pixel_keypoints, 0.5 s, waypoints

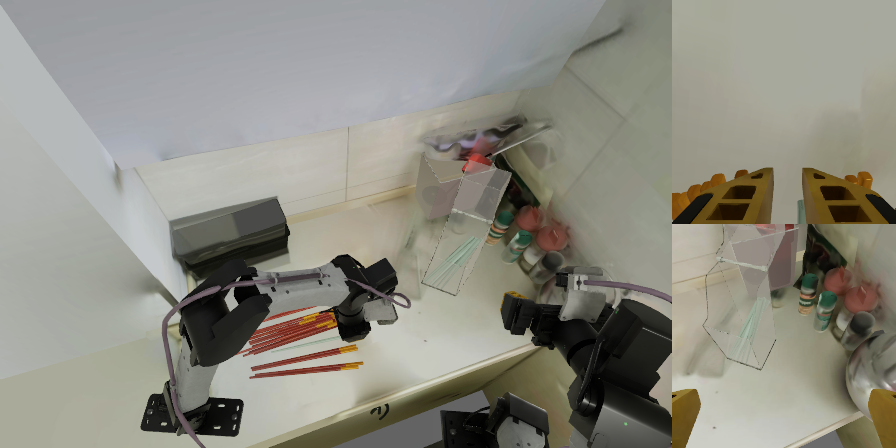R 350 128 636, 5 -39 92, 100 6 -2, 94. L 40 244 878, 9 60 79, 21 77 -61, 15. Camera 875, 0 -56 -83

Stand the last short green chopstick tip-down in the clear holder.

R746686500 L512624494517673488512648495
